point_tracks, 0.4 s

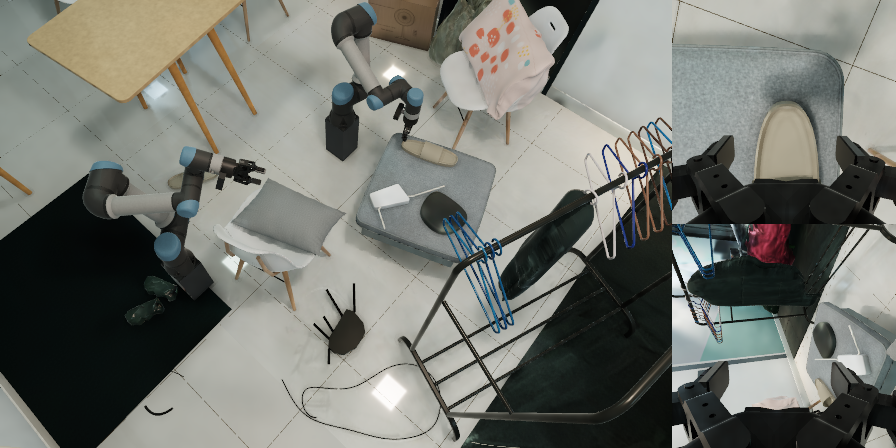R -285 -180 1865, 94 25 25, -33 38 86, 85. L 368 -466 2503, 0 44 90, 39 -83 41, 85. Camera 2529, 0 -45 -90
0: (230.6, 168.4, 1.835)
1: (264.4, 170.4, 1.820)
2: (259.0, 183.1, 1.910)
10: (410.7, 118.6, 2.395)
11: (410.8, 125.8, 2.524)
12: (404.1, 141.1, 2.482)

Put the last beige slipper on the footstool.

0: (230.6, 168.3, 1.835)
1: (264.4, 170.4, 1.820)
2: (259.0, 183.1, 1.910)
10: (389.5, 116.2, 2.332)
11: (393.9, 125.4, 2.456)
12: (380.3, 137.8, 2.422)
